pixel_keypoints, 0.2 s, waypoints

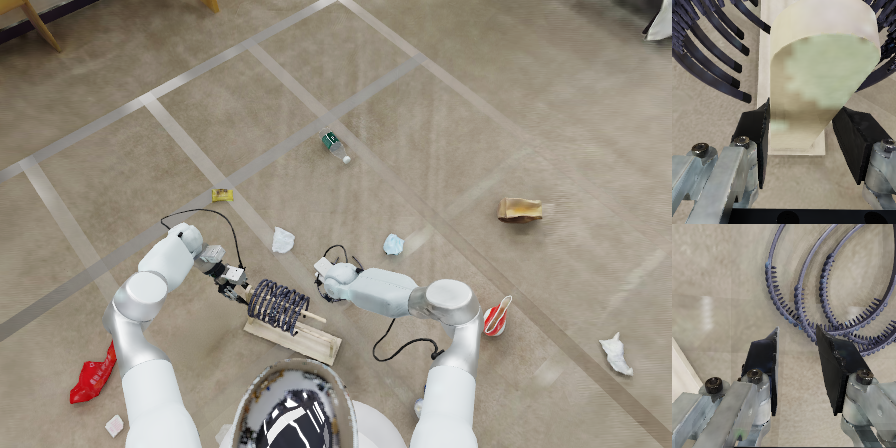R -7 237 1462, -8 27 96, 71 -66 25, 23. L -277 244 1380, 53 66 53, -36 74 -56, 38. Camera 1510, 2 -45 -89

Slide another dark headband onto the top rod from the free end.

R501595500493610499503594501 L391579500414615508416608492
